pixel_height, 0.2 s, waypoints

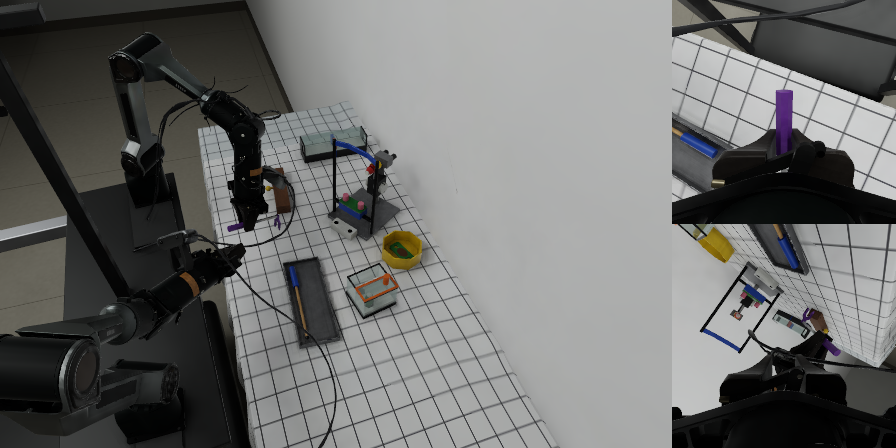R -196 678 581, 45 30 84, -80 55 23, 24. L -198 750 723, -10 95 -30, -63 17 76, 12. Camera 836, 0 72 69, 100 0 0

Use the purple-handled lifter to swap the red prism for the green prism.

R233251158499500501501 L234232107459492511488
